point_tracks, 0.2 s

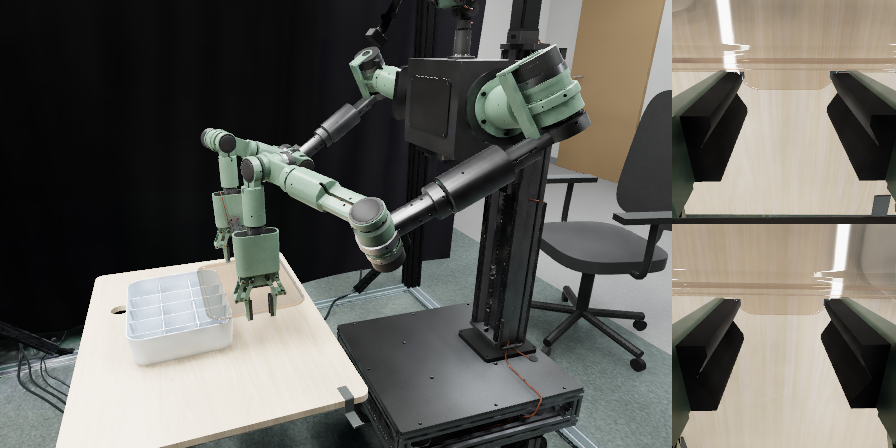R -288 94 1389, 1 93 36, -93 14 -33, 40. L -172 201 1097, 1 95 33, 93 -12 33, 41. Base. Camera 677, 0 -94 -34
0: (233.0, 217.7, 1.345)
1: (246.9, 254.9, 1.399)
2: (226.3, 258.2, 1.379)
10: (257.6, 263.8, 1.058)
11: (273.8, 309.5, 1.107)
12: (247.7, 314.4, 1.087)
base: (0.000, 0.000, 0.000)

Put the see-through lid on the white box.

0: (233.0, 217.7, 1.345)
1: (246.5, 255.0, 1.398)
2: (226.7, 258.2, 1.379)
10: (257.5, 263.8, 1.058)
11: (273.1, 309.7, 1.107)
12: (248.3, 314.3, 1.087)
base: (0.010, 0.000, 0.000)
